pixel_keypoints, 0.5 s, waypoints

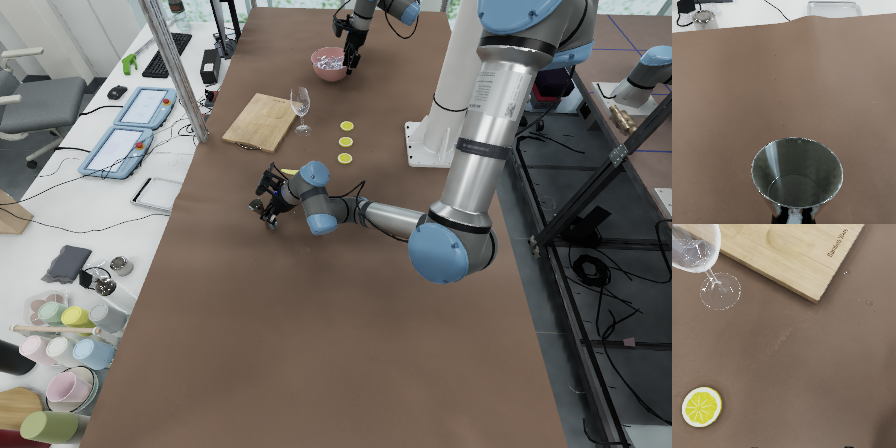R 45 -651 1439, -25 59 77, -20 -81 55, 60. L -240 -29 1158, -61 35 71, 19 -80 56, 18. Camera 1015, 0 -56 -83

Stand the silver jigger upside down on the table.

R519226500513278497509260502 L422454494431486500428492510
